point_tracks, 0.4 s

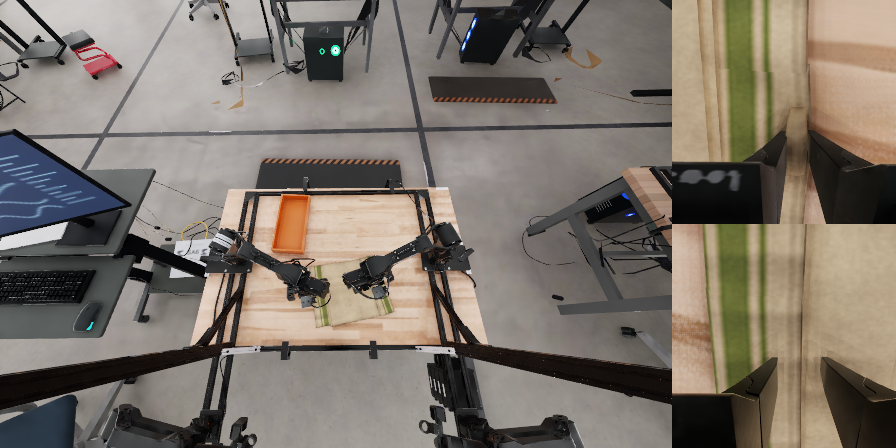R 155 269 975, 8 52 85, -95 30 -10, 27. L -103 314 972, 20 58 79, -97 23 8, 12. Camera 1029, -2 -42 -91
0: (372.5, 275.6, 0.873)
1: (375.7, 282.7, 0.977)
2: (365.8, 286.1, 0.972)
10: (304.1, 284.9, 0.877)
11: (309.2, 295.5, 0.973)
12: (316.1, 294.0, 0.971)

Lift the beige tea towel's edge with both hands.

0: (372.4, 275.9, 0.880)
1: (375.5, 282.8, 0.984)
2: (365.8, 286.2, 0.980)
10: (304.1, 284.8, 0.878)
11: (310.0, 295.2, 0.973)
12: (315.4, 294.1, 0.971)
